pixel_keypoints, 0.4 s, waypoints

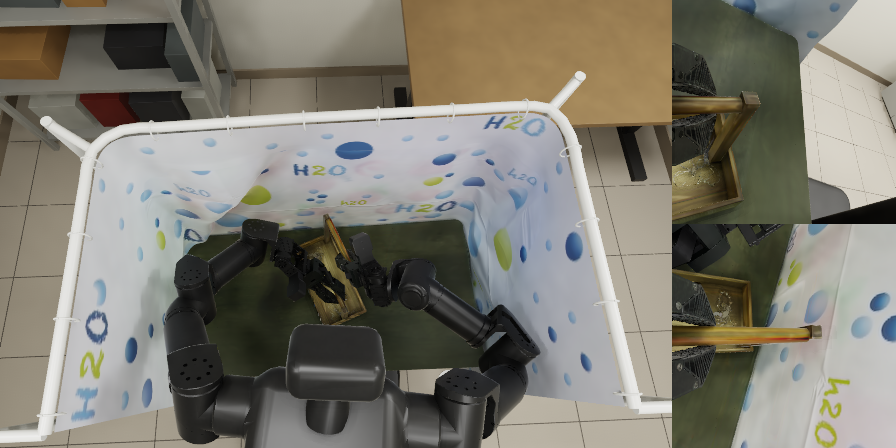R 26 92 1307, -33 -26 91, 91 -35 23, 18. L 15 233 1363, 64 61 46, -76 50 41, 16. Camera 1506, 1 -32 -95

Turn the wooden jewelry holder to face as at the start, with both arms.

R524559477503542479509537477 L478578476503610476508605481
